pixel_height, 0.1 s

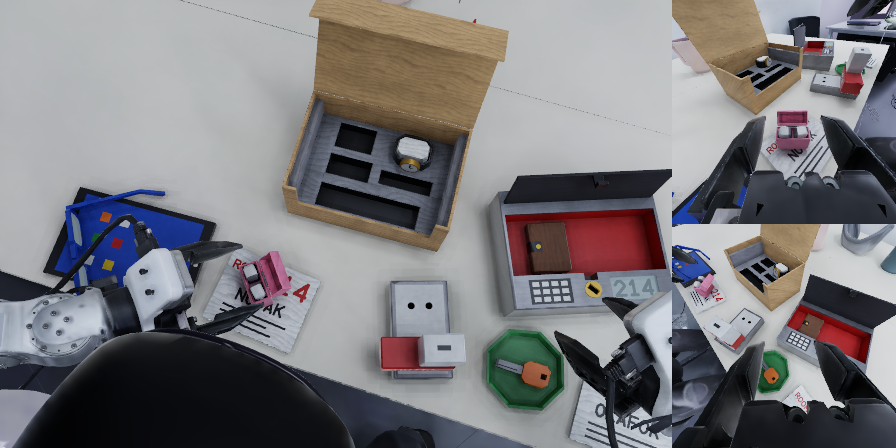R 223 540 83, -42 62 66, 85 2 53, 51. L -92 597 139, 88 31 36, 38 2 -93, 59. Camera 669, 0 95 31, 100 0 0

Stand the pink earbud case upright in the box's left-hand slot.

R588325129500500500499 L245278066497501503501
